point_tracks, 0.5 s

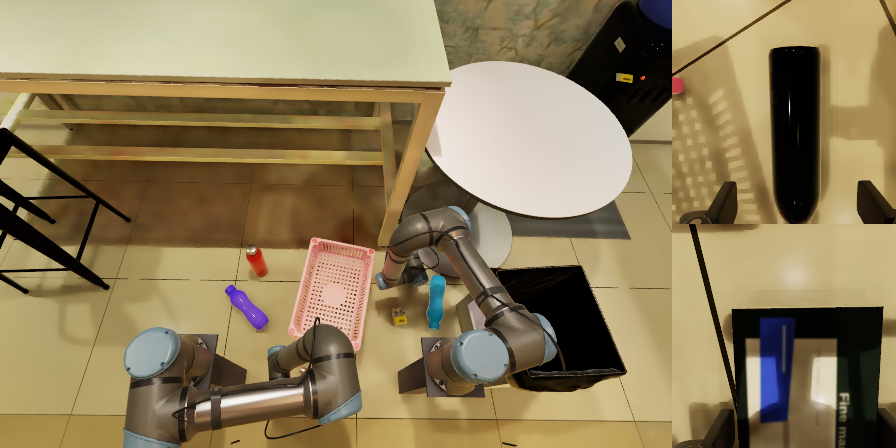R 320 257 1776, -2 48 87, 20 -86 48, 88. L -65 659 1424, 9 28 96, -44 87 -22, 79. Camera 1691, 2 -48 -88
0: (402.8, 265.2, 1.671)
1: (397.1, 283.9, 1.750)
2: (399.5, 264.5, 1.802)
10: (316.0, 389.0, 1.309)
11: (314.7, 395.8, 1.413)
12: (325.6, 372.3, 1.434)

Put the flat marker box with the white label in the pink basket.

0: (402.6, 265.3, 1.674)
1: (397.5, 280.1, 1.763)
2: (398.9, 268.3, 1.794)
10: (316.0, 389.0, 1.309)
11: (314.7, 395.8, 1.413)
12: (325.7, 372.3, 1.434)
